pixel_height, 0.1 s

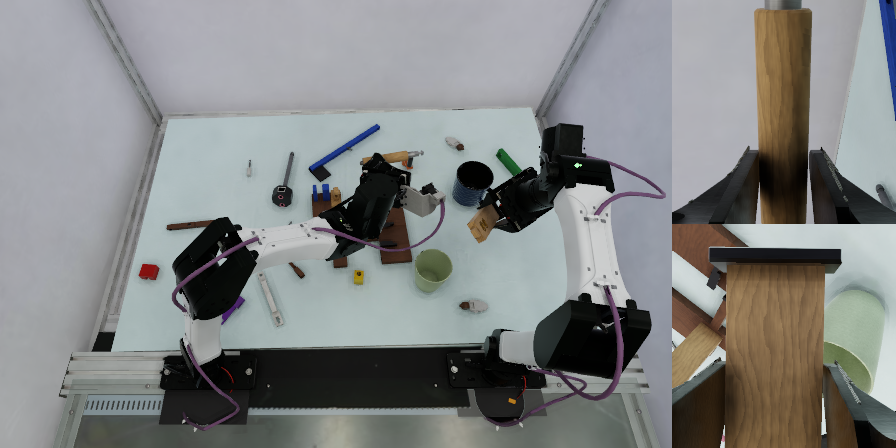R 297 757 456, -15 91 38, 51 40 -76, 40. L 75 739 578, 37 19 91, 9 97 -24, 22. Camera 961, -2 87 50, 100 3 0

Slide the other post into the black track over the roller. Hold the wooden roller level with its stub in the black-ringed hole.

R491214204500500500460 L380165217499501501478
